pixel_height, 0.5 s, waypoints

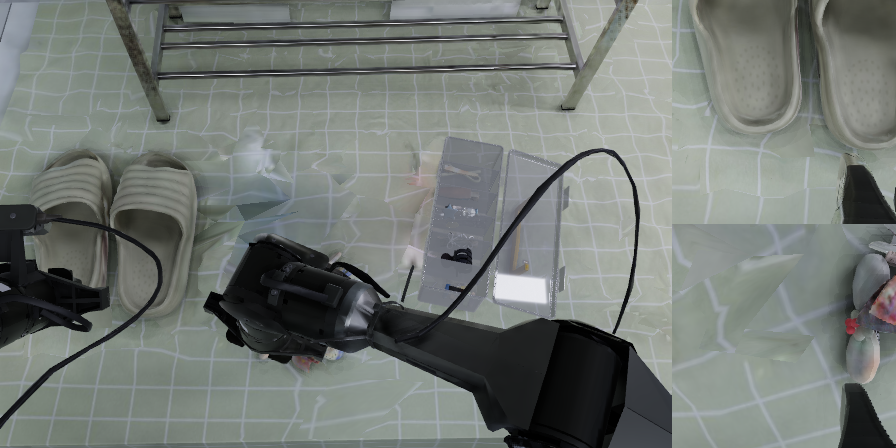R -81 701 196, -8 100 3, 92 8 -38, 25. L -288 594 226, -1 86 50, 100 -1 2, 20. Camera 761, 0 89 45, 100 0 0

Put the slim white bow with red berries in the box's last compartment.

R264354014498500495501 L063286168500500500499
